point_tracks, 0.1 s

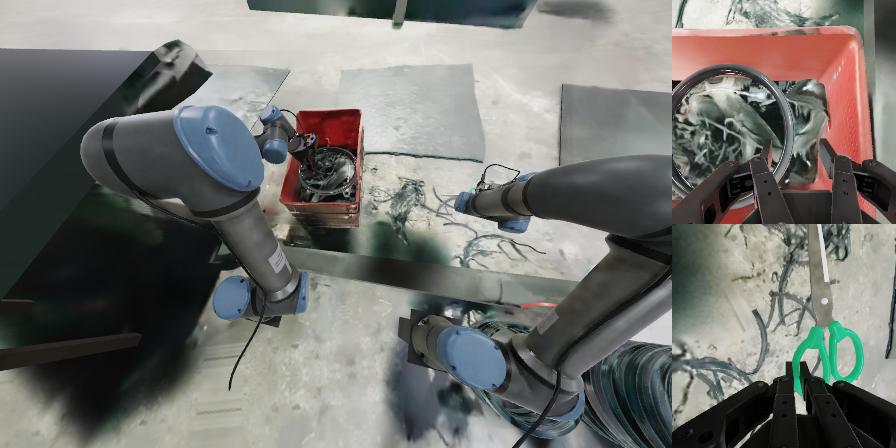R 678 -97 907, 17 10 98, 24 -97 5, 10. L -93 -252 903, 43 37 82, -8 92 -38, 52. Camera 1125, -9 -39 -92
0: (496.3, 197.4, 0.789)
1: (479.3, 206.4, 0.906)
2: (480.5, 200.3, 0.907)
10: (301.4, 152.9, 0.805)
11: (315.3, 176.6, 0.890)
12: (317.1, 164.0, 0.917)

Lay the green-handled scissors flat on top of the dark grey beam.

0: (499.3, 199.0, 0.774)
1: (481.9, 206.8, 0.891)
2: (482.8, 202.7, 0.892)
10: (301.4, 152.9, 0.805)
11: (315.3, 176.6, 0.889)
12: (317.1, 164.0, 0.917)
